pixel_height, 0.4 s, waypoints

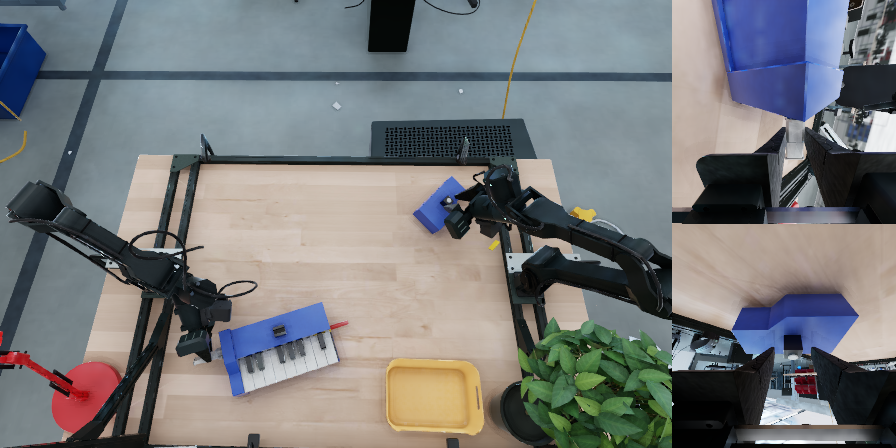R 287 930 488, -50 71 49, -70 0 -71, 41. L -308 963 117, 23 63 -74, 19 -77 -61, 20. Camera 1013, -1 91 42, 100 2 0

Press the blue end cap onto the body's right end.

R448202072500500499501 L208355050500500500487
